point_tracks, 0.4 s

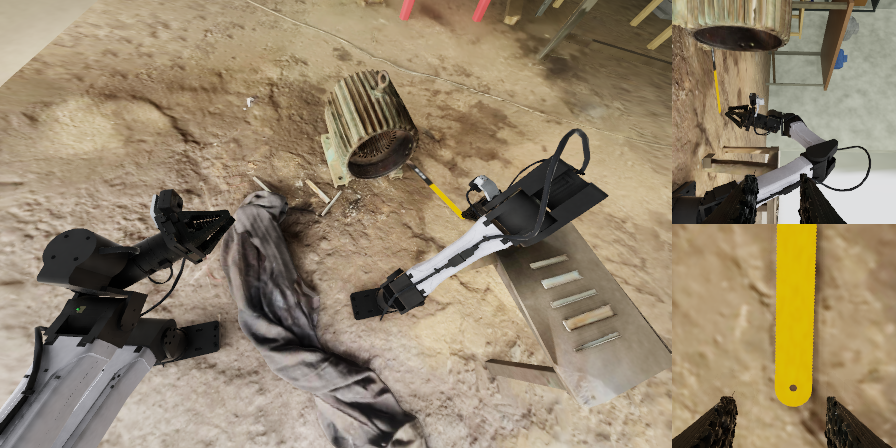R 437 -39 749, -33 17 93, 81 -46 37, 46. L -210 -10 433, 80 -49 33, 10 -44 -89, 23. Camera 651, 10 -43 -90
0: (507.2, 202.6, 0.637)
1: (463.5, 216.5, 0.736)
2: (475.4, 207.7, 0.761)
10: (157.8, 252.6, 0.393)
11: (221.3, 213.3, 0.414)
12: (228.8, 223.7, 0.452)

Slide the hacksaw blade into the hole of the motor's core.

0: (507.1, 203.0, 0.640)
1: (463.0, 214.5, 0.741)
2: (475.4, 205.4, 0.764)
